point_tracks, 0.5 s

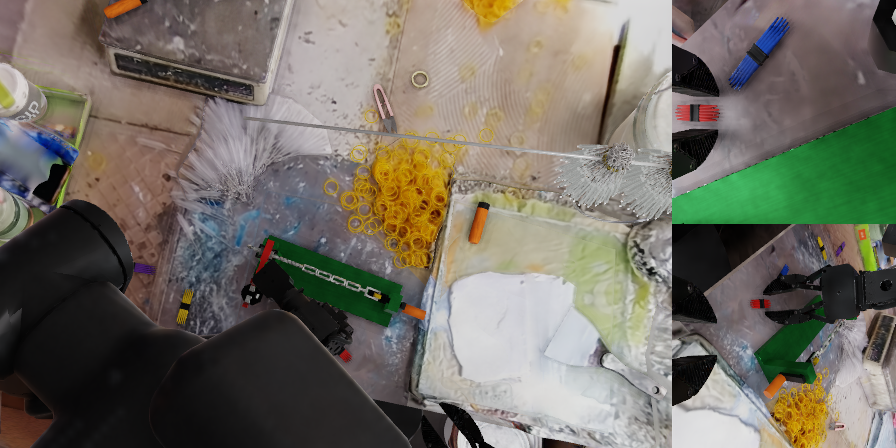R 163 312 1082, -48 -56 67, 81 -58 9, 29. L -5 213 1192, 14 30 94, 72 -68 11, 30. Camera 1229, 0 -16 -99
0: (483.8, 478.2, 1.002)
1: (425.1, 426.5, 1.080)
2: (449.1, 408.3, 1.085)
10: (322.3, 333.5, 1.079)
11: (343.6, 333.7, 1.194)
12: (323.1, 353.7, 1.189)

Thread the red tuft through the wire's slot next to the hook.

0: (483.8, 478.3, 1.002)
1: (424.9, 426.8, 1.080)
2: (449.4, 408.1, 1.085)
10: (322.6, 333.5, 1.081)
11: (343.8, 333.7, 1.197)
12: (323.4, 353.5, 1.192)
